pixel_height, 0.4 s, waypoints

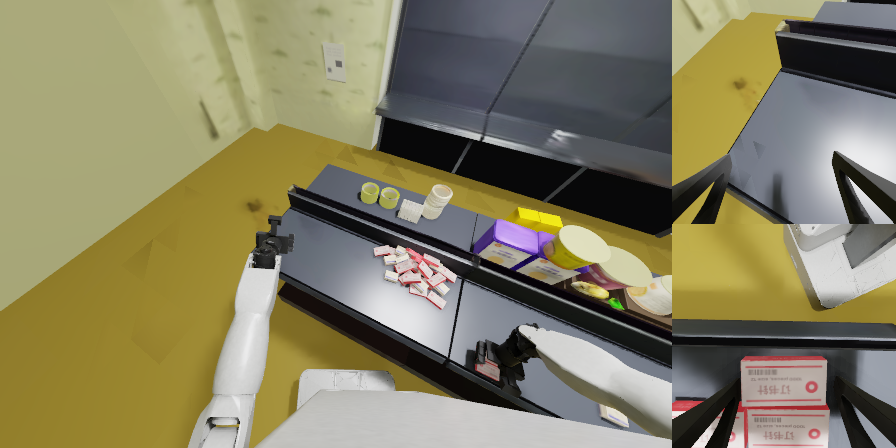R 521 877 26, -13 95 -27, -90 0 43, 81. L -226 718 452, -6 61 79, 99 14 -3, 89. Base. Camera 896, 0 82 58, 100 0 0

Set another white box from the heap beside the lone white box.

R493368049499500501501 L278236178500500500499 B500500500
